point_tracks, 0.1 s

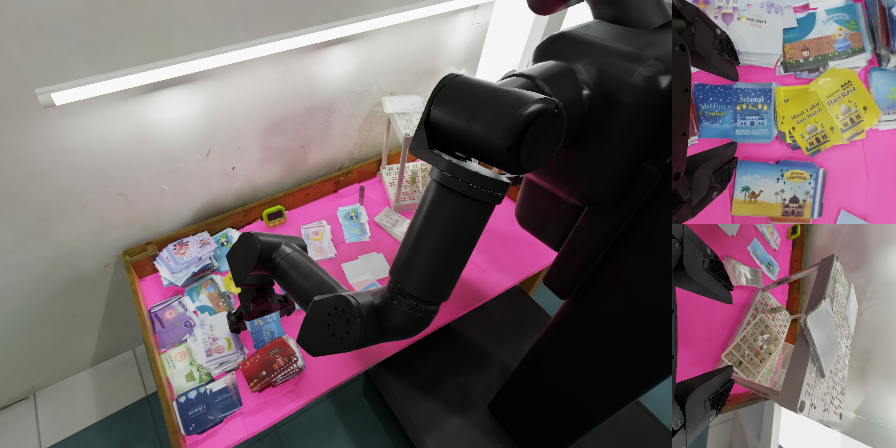R 431 -143 1106, -53 -6 85, 77 -45 45, 82. L -178 246 1026, -6 55 83, 92 -28 26, 82. Camera 919, 0 -68 -73
0: (540.6, 168.2, 1.005)
1: (486.3, 178.1, 1.083)
2: (509.2, 163.0, 1.129)
10: (259.5, 304.5, 0.926)
11: (283.8, 316.6, 1.039)
12: (243.7, 330.9, 1.013)

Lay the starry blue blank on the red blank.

10: (260.2, 304.7, 0.928)
11: (284.5, 316.6, 1.041)
12: (244.6, 331.0, 1.015)
